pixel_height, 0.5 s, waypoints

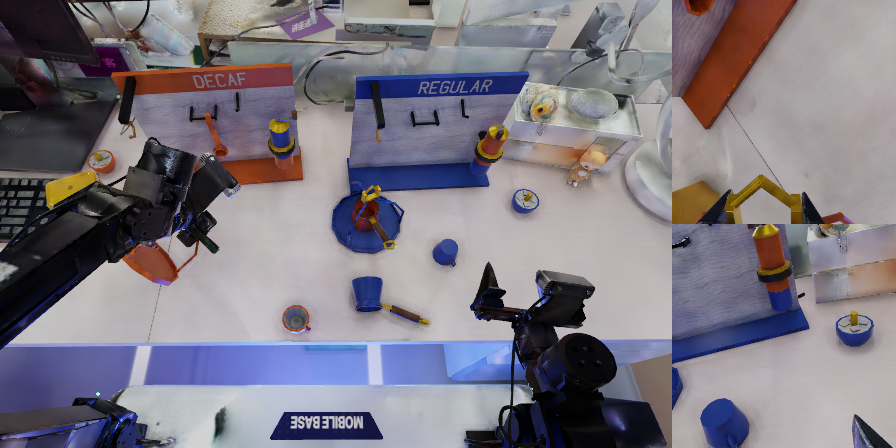R 302 590 237, 2 20 98, 98 20 -6, 87. L -235 583 346, -9 83 55, 68 46 -58, 33. Camera 716, 2 88 48, 100 -2 0

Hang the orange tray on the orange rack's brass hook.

R515274126 L163181169558468456485
